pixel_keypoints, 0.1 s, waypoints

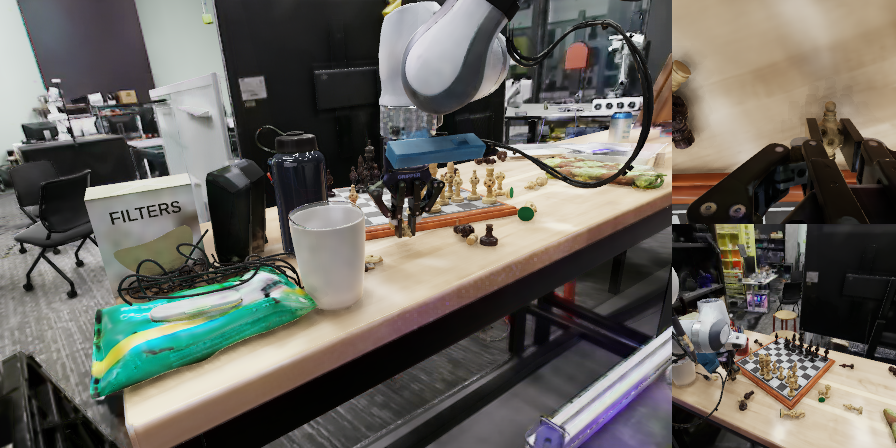R 122 9 665, 6 92 40, -97 14 -18, 20. Camera 266, -8 -94 -32

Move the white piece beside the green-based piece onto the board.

R565426516570520515559522521
